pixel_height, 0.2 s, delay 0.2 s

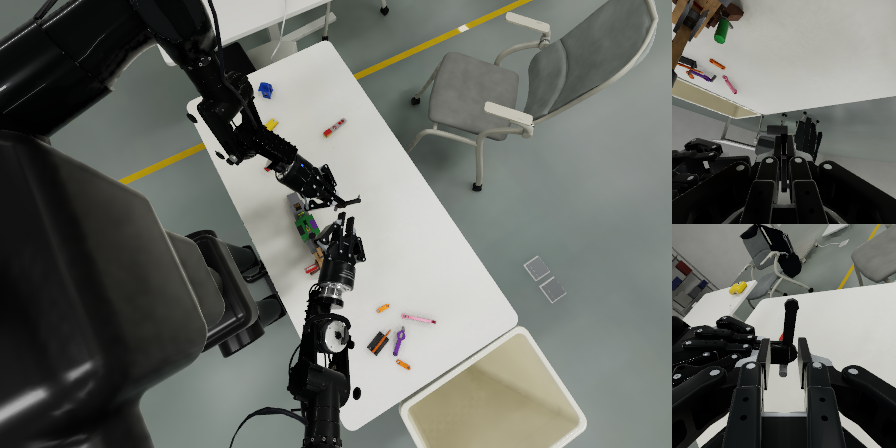R 23 610 157, 15 24 96, 75 61 -27, 25. L 8 641 209, 73 61 -32, 26 19 95, 7. Camera 846, 0 97 23, 100 0 0

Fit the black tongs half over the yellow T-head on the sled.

R346220236500500500499 L337206207516509485493
